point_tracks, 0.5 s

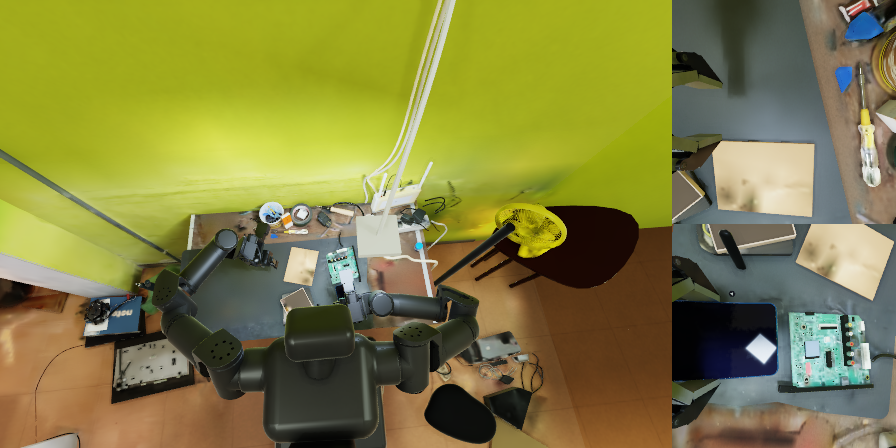R 49 312 1240, -6 17 98, 98 -20 10, 78. L -283 175 1316, 17 42 89, 97 8 -22, 49. Camera 1352, 1 -40 -92
0: (351.7, 304.4, 1.122)
1: (336.3, 304.5, 1.236)
2: (360.1, 299.1, 1.245)
10: (258.6, 255.7, 1.210)
11: (277.1, 266.0, 1.309)
12: (262.2, 264.2, 1.324)

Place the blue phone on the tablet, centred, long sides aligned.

0: (336.6, 304.3, 1.113)
1: (323.7, 305.1, 1.226)
2: (344.8, 298.7, 1.236)
10: (258.5, 255.7, 1.210)
11: (277.1, 266.1, 1.309)
12: (262.2, 264.2, 1.324)
